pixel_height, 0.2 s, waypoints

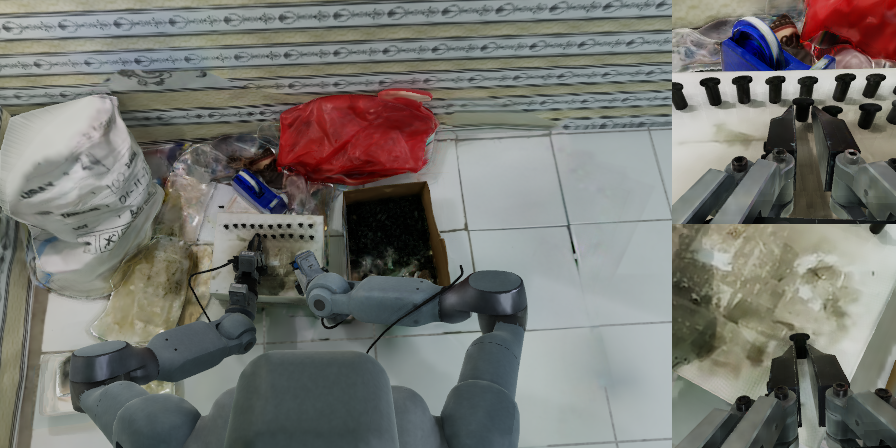R -73 1431 355, -20 91 37, 88 0 48, 8. L -210 1432 463, 8 34 94, 100 0 -9, 12. Camera 1552, 0 94 33, 100 0 0

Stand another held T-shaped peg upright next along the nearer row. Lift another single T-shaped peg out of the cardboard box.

R307276114500500500495 L256238109500500501488
